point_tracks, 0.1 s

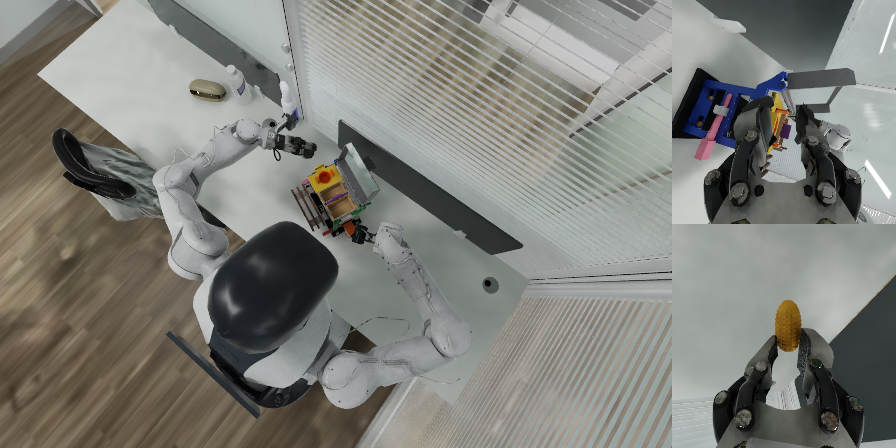R 197 51 1188, 13 1 99, 25 -97 -2, 23. L -89 -287 1191, 95 15 29, 32 -20 -93, 24. Camera 1312, 1 -22 -98
0: (388.5, 238.1, 1.069)
1: (385.9, 242.6, 1.189)
2: (388.8, 231.7, 1.188)
10: (281.8, 142.5, 1.156)
11: (314.3, 147.0, 1.170)
12: (311.4, 151.9, 1.211)

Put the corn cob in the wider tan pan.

0: (373.6, 227.7, 1.039)
1: (375.4, 229.5, 1.157)
2: (375.9, 224.2, 1.157)
10: (281.9, 142.5, 1.156)
11: (314.3, 147.1, 1.171)
12: (311.5, 151.9, 1.211)
